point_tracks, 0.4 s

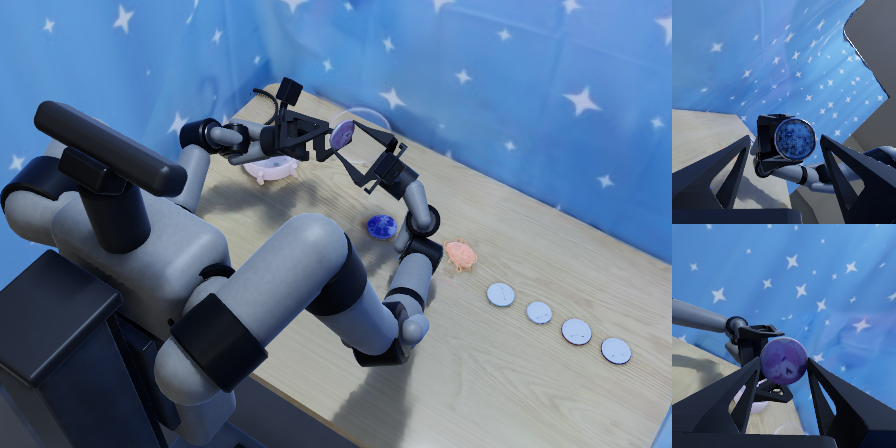R 19 -146 1347, -78 -62 2, 62 -78 -4, 56. L -3 -158 1369, 90 -7 -44, -44 -12 -89, 87. Camera 1177, 0 -62 -78
0: (402.2, 182.6, 1.345)
1: (333.3, 156.3, 1.349)
2: (361.2, 121.2, 1.345)
10: (274.8, 141.0, 1.422)
11: (320.3, 125.8, 1.322)
12: (347.7, 139.6, 1.417)

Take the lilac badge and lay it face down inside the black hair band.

0: (403.8, 182.1, 1.344)
1: (342.3, 146.4, 1.347)
2: (355.2, 130.2, 1.345)
10: (275.2, 139.7, 1.420)
11: (319.7, 124.3, 1.318)
12: (348.3, 137.9, 1.413)
